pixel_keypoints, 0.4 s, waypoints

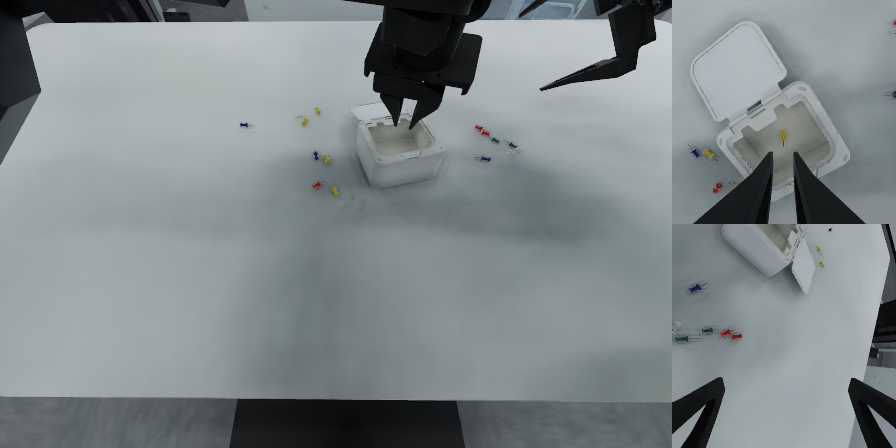R 283 -242 349, -73 22 64, -47 -85 -23, 99. L 90 -138 327, 6 34 94, 95 28 -16, 16. Base. Camera 288, -1 -51 -86

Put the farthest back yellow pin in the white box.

R841135501714304502690168499 L491146690511292634482291623 B500500500
